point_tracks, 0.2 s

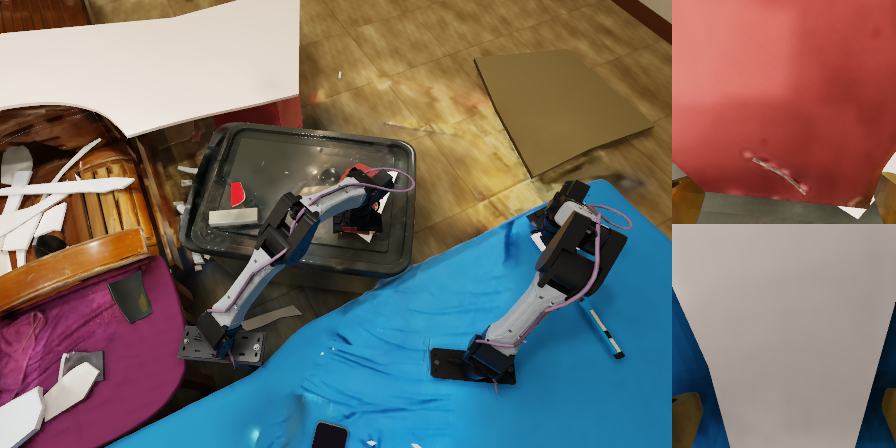R 614 42 1081, 36 31 88, 32 84 -43, 94. L 62 20 1125, -2 46 89, 100 0 3, 87. Camera 1029, 1 -46 -89
0: (554.5, 225.6, 0.976)
1: (537.5, 221.9, 1.106)
2: (559.8, 255.7, 1.056)
10: (359.6, 211.2, 1.019)
11: (374.2, 230.7, 1.127)
12: (338.8, 230.7, 1.124)

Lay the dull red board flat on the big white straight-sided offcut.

0: (554.5, 225.6, 0.976)
1: (537.4, 221.9, 1.106)
2: (559.8, 255.8, 1.056)
10: (360.8, 209.9, 1.015)
11: (369.5, 228.4, 1.123)
12: (347.1, 228.4, 1.123)
